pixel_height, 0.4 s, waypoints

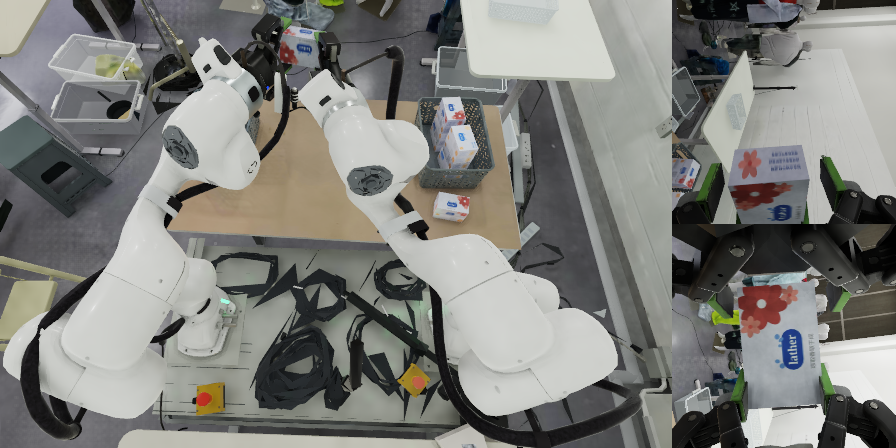R -34 504 614, -26 11 96, 9 -99 14, 55. L -98 499 632, 41 17 90, 10 -99 14, 81. Camera 1069, 0 91 42, 100 0 0

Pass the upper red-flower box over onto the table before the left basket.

R319051566500500500460 L287043570500500499449
